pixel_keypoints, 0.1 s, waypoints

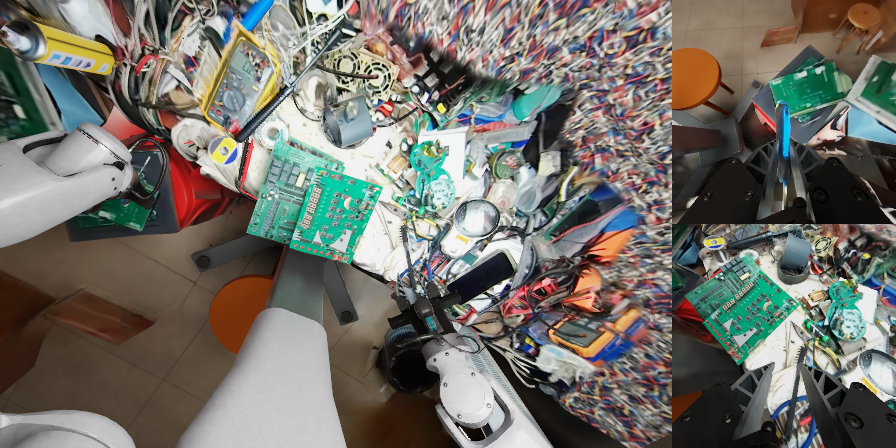R 148 105 697, -24 -72 65, 90 -42 -12, 28. L -429 -82 708, -31 4 95, -75 -62 -22, 11. Camera 770, 2 31 -95

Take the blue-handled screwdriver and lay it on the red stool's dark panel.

R601653552571582547589573551 L274437572280432552284444550
